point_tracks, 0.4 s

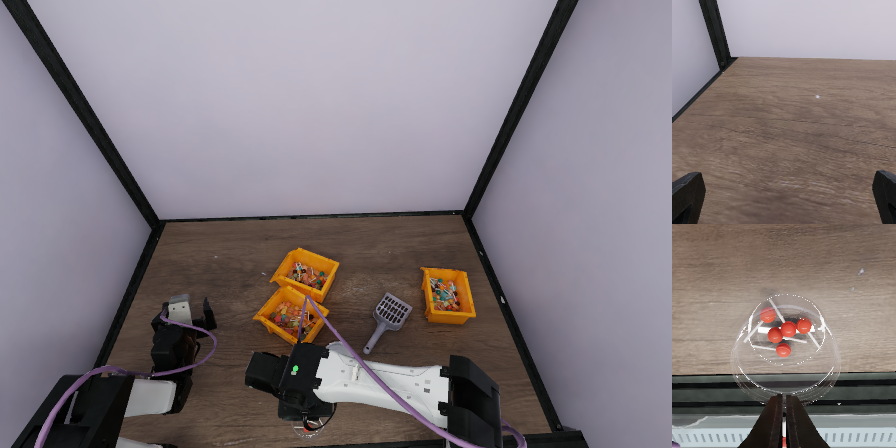R -61 391 671, -4 67 74, 100 2 4, 1. L -393 217 838, -26 -55 79, 97 -15 21, 87. Camera 873, 1 -66 -75
0: (305.6, 393.0, 0.582)
1: (302.3, 408.2, 0.671)
2: (312.4, 408.1, 0.672)
10: (182.1, 344.2, 0.743)
11: (209.1, 301.6, 0.850)
12: (166.0, 309.9, 0.827)

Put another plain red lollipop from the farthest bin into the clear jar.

0: (305.9, 387.1, 0.588)
1: (301.9, 401.8, 0.678)
2: (311.2, 401.8, 0.679)
10: (182.1, 344.2, 0.743)
11: (209.1, 301.6, 0.850)
12: (165.9, 309.9, 0.826)
